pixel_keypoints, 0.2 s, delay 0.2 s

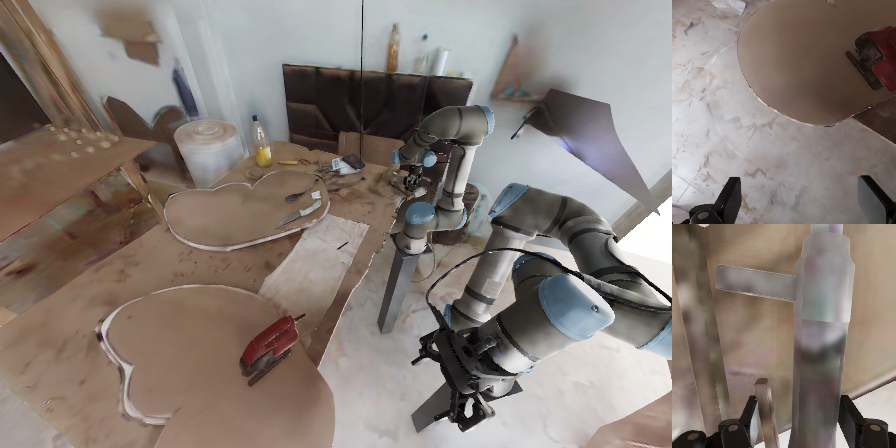R 470 -232 1637, -1 72 70, 83 -39 40, 62. L 171 318 498, -48 70 53, -23 -68 69, 88. Camera 1005, 0 -72 -70

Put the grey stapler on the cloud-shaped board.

R578413484571440490577437480 L635708500
